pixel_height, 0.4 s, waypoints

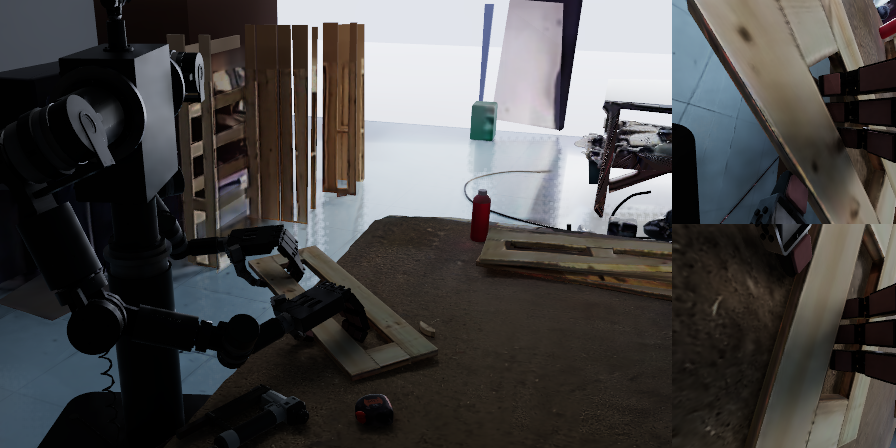R -27 897 1655, 0 36 93, 99 13 -5, 55, tips -37 87 162, -14 165 189, -24 180 159, -26 194 127. L -180 899 1987, 49 40 -78, -81 -11 -57, 57, tips -32 -94 160, -9 -174 183, -28 -182 147, -32 -191 113. Base. Camera 919, 0 34 94, 100 0 0

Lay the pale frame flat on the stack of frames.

R325327040500500500497 L275274038500500500499i500500500r500499500 B500500500
